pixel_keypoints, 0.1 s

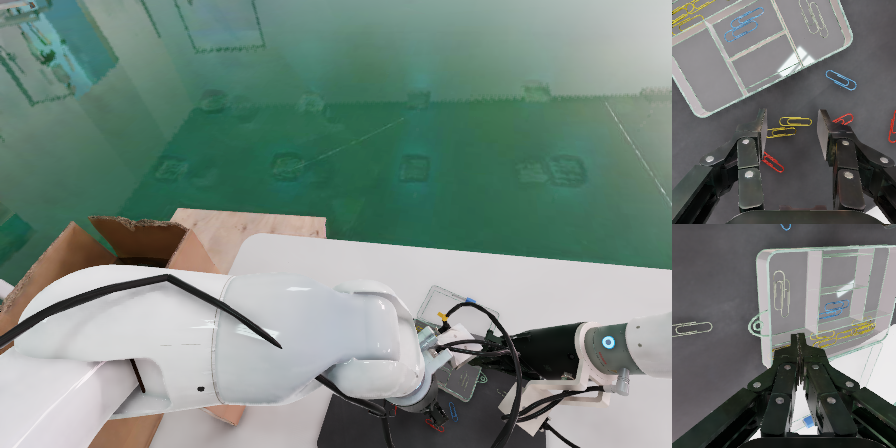R 256 250 641, -32 39 86, -79 -62 -2, 0. L 153 298 605, 32 51 80, 53 61 -59, 41. Camera 713, -12 -64 -76

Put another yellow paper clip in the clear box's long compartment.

R688697501641708500633698500 L577742498601781495574731501
